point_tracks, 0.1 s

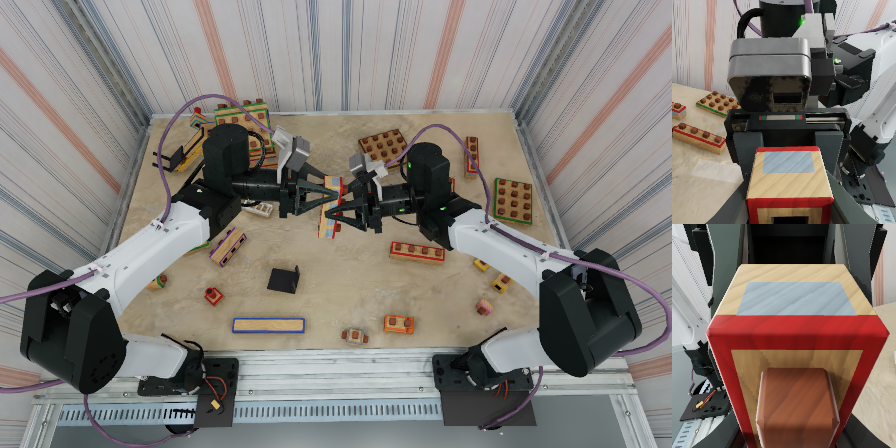R -10 -29 692, -99 12 7, -3 -70 71, 31. L -8 -61 661, 99 6 11, 4 70 -71, 31. Camera 845, -1 -49 -87
0: (395.8, 200.0, 0.683)
1: (331.1, 217.7, 0.673)
2: (330.5, 199.2, 0.710)
10: (262.6, 184.6, 0.647)
11: (332.0, 198.8, 0.642)
12: (331.1, 180.5, 0.679)

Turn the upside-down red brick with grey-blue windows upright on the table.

0: (395.8, 200.0, 0.683)
1: (330.9, 211.8, 0.684)
2: (330.7, 204.6, 0.699)
10: (262.6, 184.5, 0.647)
11: (332.1, 201.3, 0.638)
12: (331.0, 178.3, 0.684)
